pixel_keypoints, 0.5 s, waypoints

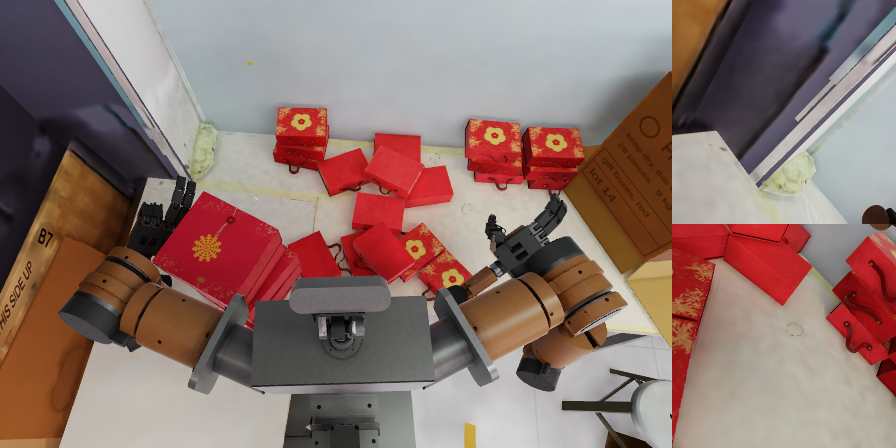R 547 -13 1373, -5 -48 88, -100 5 -3, 150, tips -94 -46 167, -184 -206 116, -160 -231 112, -38 -91 42, -19 -109 34. L -518 -66 1419, -5 -72 69, 0 -69 -72, 151, tips -94 46 167, -183 207 115, -159 231 111, -37 91 42, -19 109 35. Camera 1569, -2 -40 -92

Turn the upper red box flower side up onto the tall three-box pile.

R677500523683475530632494526r501500501 L334497503338427505341486502
